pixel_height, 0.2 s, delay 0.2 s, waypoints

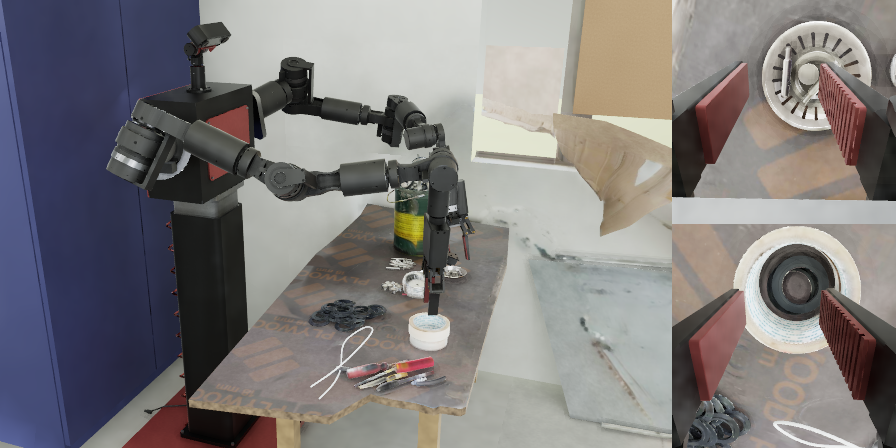R 224 749 1502, 0 99 11, 6 11 -99, 45. L 352 786 1877, 18 97 -16, -98 17 -8, 44. Camera 849, 0 34 94, 100 0 0

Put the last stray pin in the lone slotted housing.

R431304100500500500501 L459250084500500500502
